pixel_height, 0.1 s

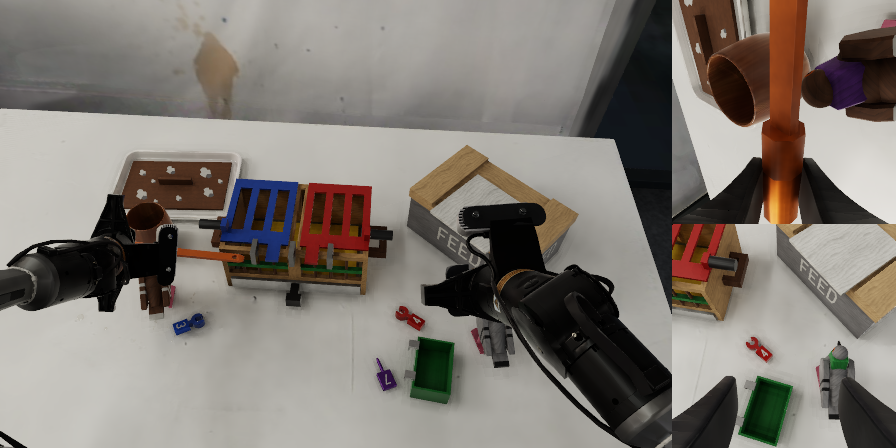R 169 565 380, -5 76 65, 100 0 8, 55. L -327 700 531, -20 71 68, -10 67 -73, 19. Camera 821, 0 77 64, 100 0 0

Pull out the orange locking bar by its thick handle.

R481281255500500500501 L120257131485506499481
